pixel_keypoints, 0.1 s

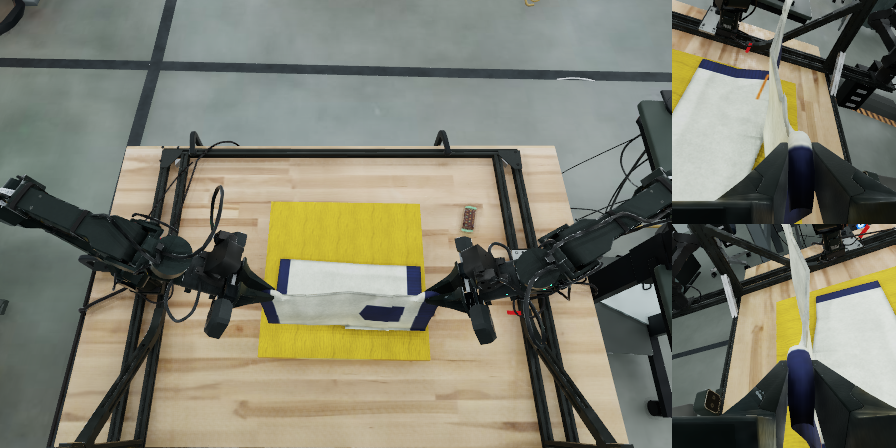R 168 128 761, -90 27 33, 3 -73 69, 12. L -121 123 761, 89 32 33, -1 72 -69, 12. Camera 1041, 0 -41 -91

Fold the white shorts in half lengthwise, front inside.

R663587507595618511593604501 L367578508432614512434601501
